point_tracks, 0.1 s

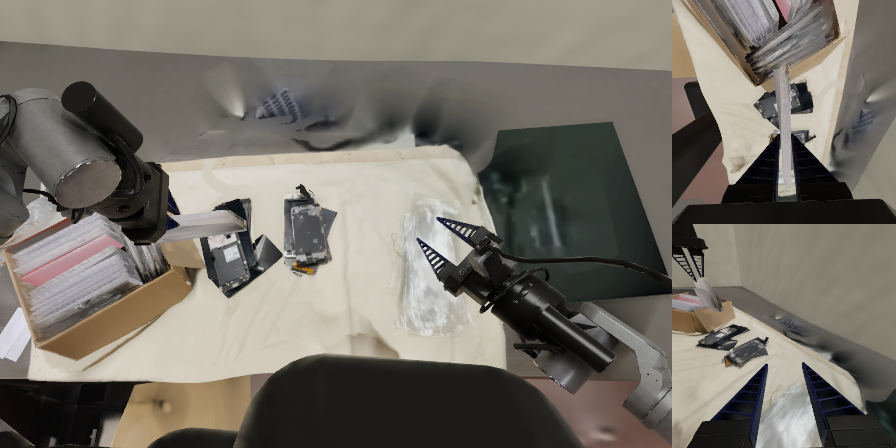R 169 13 728, -67 -59 44, 69 -71 11, 51. L -275 -10 691, 0 25 97, -5 -97 25, 18. Camera 871, 0 -33 -94
0: (487.3, 274.3, 0.674)
1: (417.4, 245.3, 0.724)
2: (444.0, 216.9, 0.732)
10: (141.1, 195.4, 0.575)
11: (174.5, 207.4, 0.696)
12: (173.4, 229.2, 0.686)

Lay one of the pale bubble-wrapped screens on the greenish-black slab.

0: (487.3, 272.4, 0.665)
1: (414.1, 249.0, 0.713)
2: (438.2, 217.3, 0.720)
10: (163.6, 192.9, 0.575)
11: (195.0, 209.3, 0.694)
12: (193.8, 220.7, 0.690)
